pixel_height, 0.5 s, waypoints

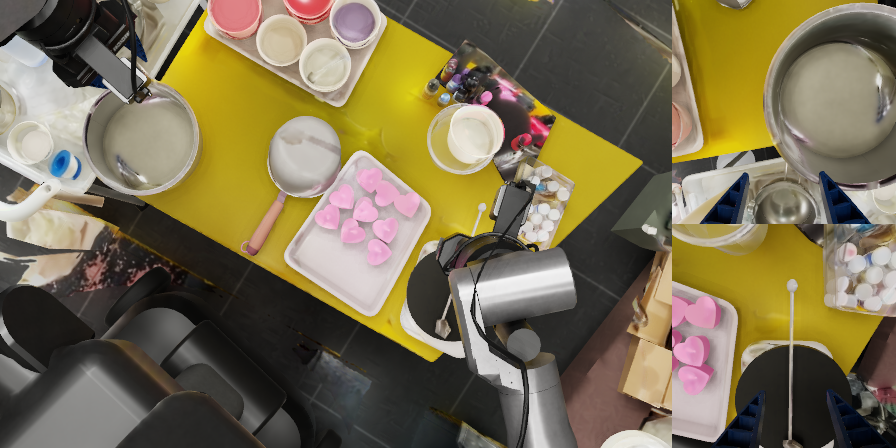R 190 1143 -3, 4 99 13, 95 0 -31, 43. L -285 1126 257, 30 94 -18, -66 7 -75, 46. Camera 1287, 0 100 4, 100 0 0

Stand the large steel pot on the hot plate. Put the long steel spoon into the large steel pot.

R476260144500500500499 L173091141500524512499
